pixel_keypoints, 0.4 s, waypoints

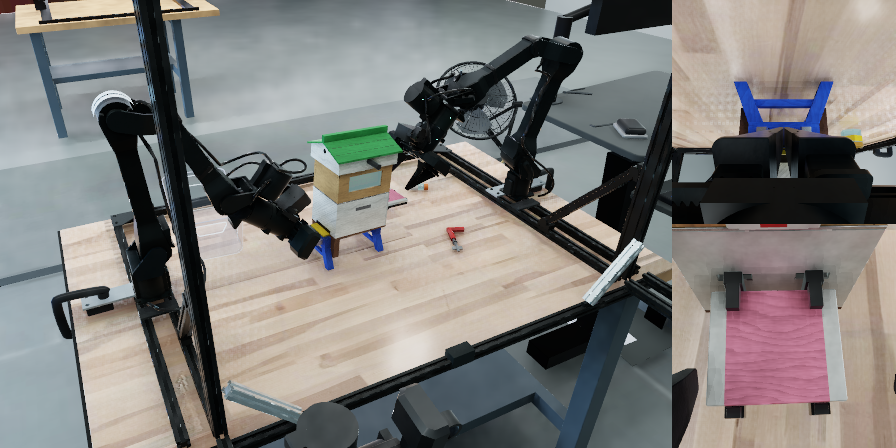R 147 -106 1303, -58 81 10, -50 -45 74, 79. L -55 30 1228, 65 33 69, -54 -44 72, 0. Camera 731, 0 -85 -52

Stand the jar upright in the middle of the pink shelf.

R597375547570442559556414566 L436493500472516502479524498
